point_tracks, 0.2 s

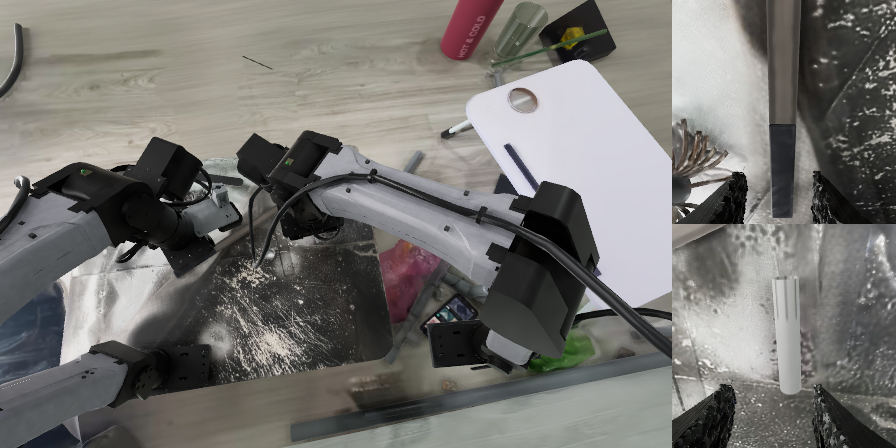R -46 4 571, -5 26 96, 97 -22 11, 41. L -253 39 551, -3 27 96, 59 78 -20, 34. Camera 609, 4 -27 -96
0: (309.7, 206.1, 0.455)
1: (296.6, 229.4, 0.568)
2: (327.5, 222.5, 0.574)
10: (166.8, 228.2, 0.436)
11: (207.3, 256.6, 0.546)
12: (193.1, 233.6, 0.557)

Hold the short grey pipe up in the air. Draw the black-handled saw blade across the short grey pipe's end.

0: (310.7, 207.2, 0.456)
1: (299.1, 231.2, 0.569)
2: (329.3, 224.3, 0.574)
10: (166.4, 228.4, 0.436)
11: (207.0, 256.6, 0.546)
12: (192.9, 233.8, 0.556)
